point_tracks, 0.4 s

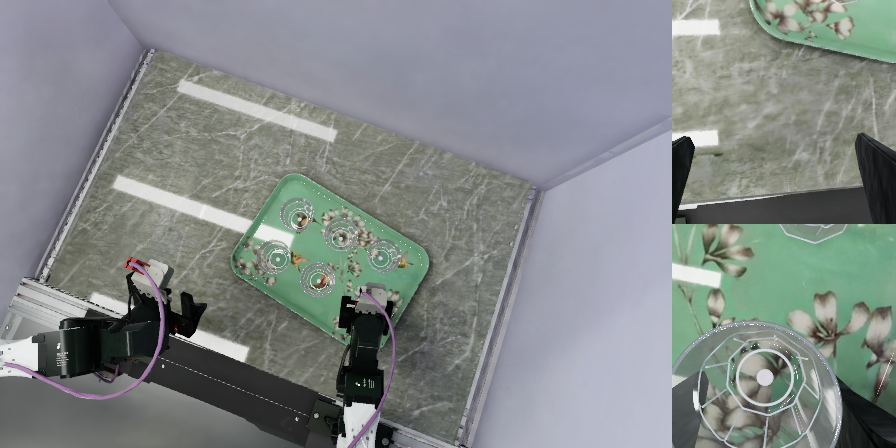R 67 192 1028, 8 -62 78, 99 11 -2, 61. L -315 153 892, 37 -46 80, 92 30 -25, 86. Camera 1121, 0 -17 -99
0: (362.1, 346.7, 0.934)
1: (347.0, 302.4, 1.029)
2: (380.9, 306.2, 1.027)
10: (141.6, 337.2, 0.796)
11: (205.8, 307.1, 0.879)
12: (163.1, 289.3, 0.905)

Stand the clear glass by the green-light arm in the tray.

0: (361.0, 342.8, 0.958)
1: (354.0, 300.4, 1.051)
2: (370.3, 301.8, 1.050)
10: (141.5, 337.3, 0.795)
11: (205.7, 307.1, 0.879)
12: (163.0, 289.4, 0.905)
